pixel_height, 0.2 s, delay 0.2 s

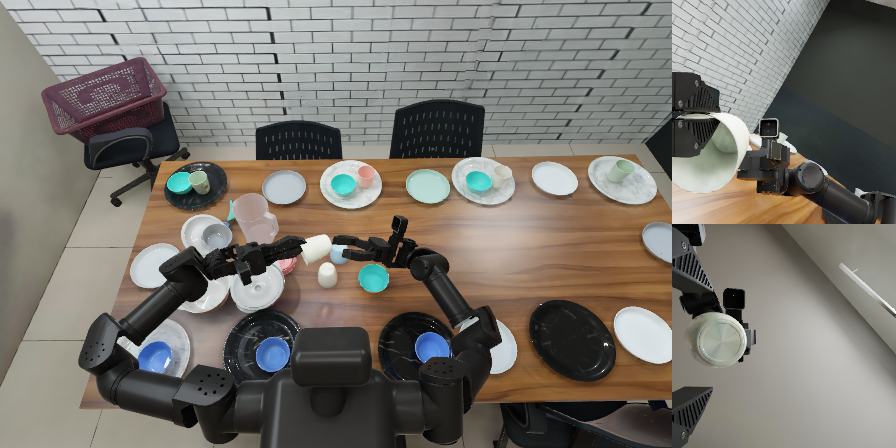R -10 966 547, -91 -39 -14, -35 52 78, 87. L -113 918 532, 91 8 40, 13 86 -49, 5. Camera 1273, -1 84 55, 100 1 0

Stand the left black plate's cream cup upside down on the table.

R332246318500499497501 L302243355500500500495
